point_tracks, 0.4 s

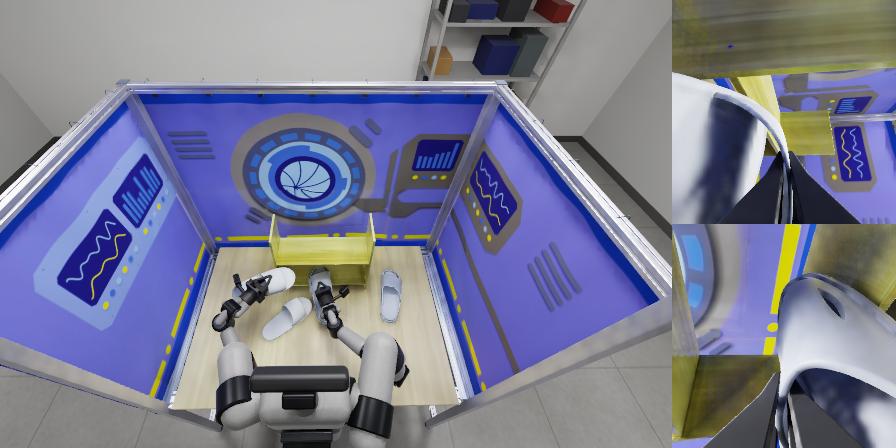R -72 276 1320, -30 -55 78, 20 76 62, 5. L -268 217 1164, 60 -58 55, 9 -63 -77, 3. Camera 1310, 1 -65 -76
0: (327.6, 304.4, 1.227)
1: (319.7, 282.6, 1.312)
2: (320.9, 285.9, 1.328)
10: (246.8, 299.3, 1.098)
11: (269.3, 276.3, 1.156)
12: (269.8, 279.1, 1.173)

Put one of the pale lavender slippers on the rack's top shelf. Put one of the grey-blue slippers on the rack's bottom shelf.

0: (320.0, 287.4, 1.255)
1: (315.4, 268.9, 1.352)
2: (316.2, 272.2, 1.363)
10: (259.9, 291.6, 1.087)
11: (280.1, 268.3, 1.153)
12: (280.4, 271.1, 1.168)
